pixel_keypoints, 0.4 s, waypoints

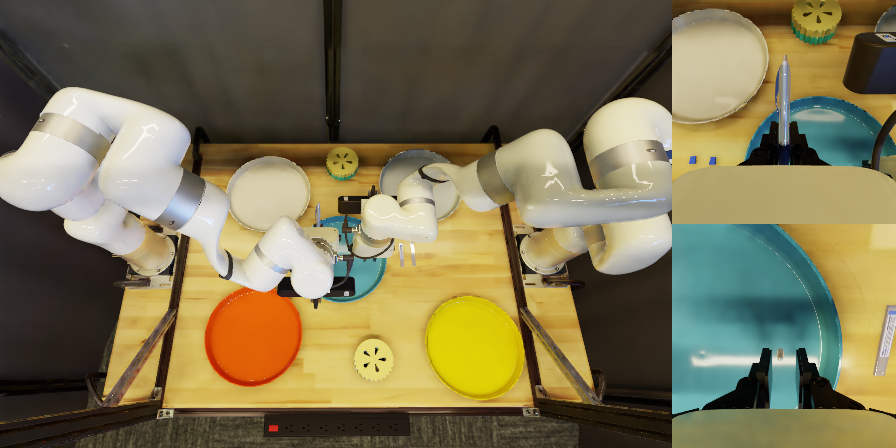R 92 86 1019, 0 38 92, 100 -1 0, 19. L -45 17 942, -1 -28 96, 100 0 1, 10. Camera 1015, 0 -37 -93

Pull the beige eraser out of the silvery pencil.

R518419446508477422526477422 L481534500487510500479510500
